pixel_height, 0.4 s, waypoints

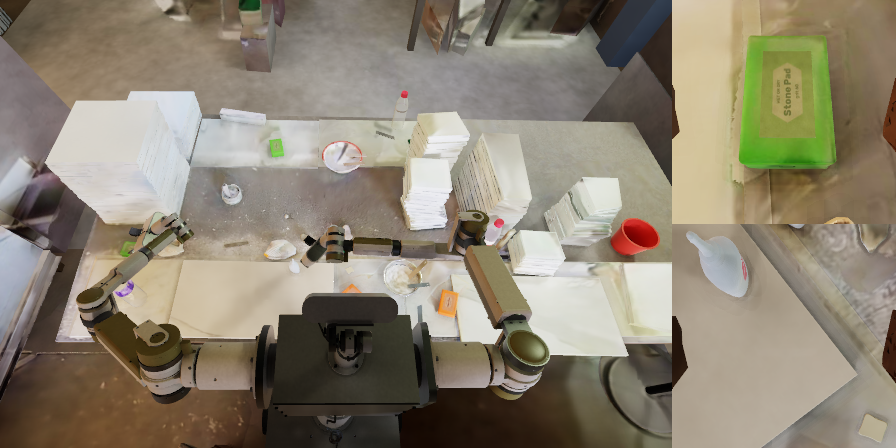R -54 1212 603, -27 94 22, 62 -1 79, 84. L -743 1286 681, -70 71 6, 9 1 100, 84. Camera 1368, 2 85 52, 100 -3 0

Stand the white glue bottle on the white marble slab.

R298259159499493501499 L138243082500501500500
